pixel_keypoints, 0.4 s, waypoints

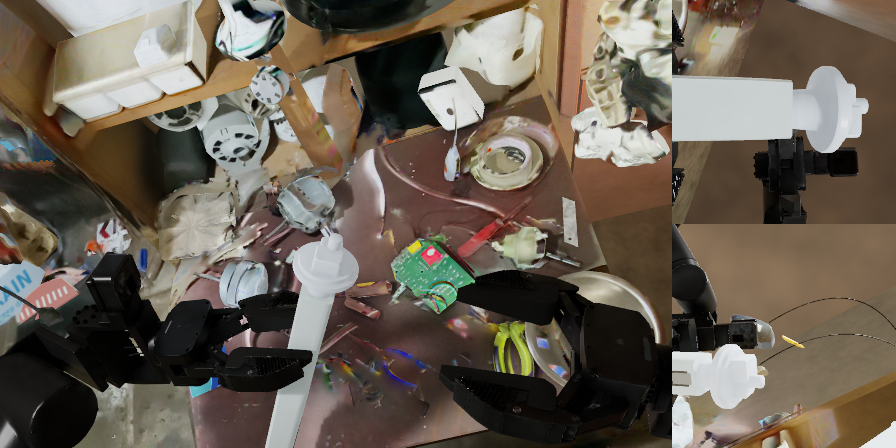R 88 89 491, -95 -17 26, 31 -58 76, 82. L -31 121 614, 97 -9 -23, -13 62 -77, 43. Camera 849, -28 -47 -83

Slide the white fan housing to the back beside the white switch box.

R711690514554712514578587512 L363678478457675475463653422
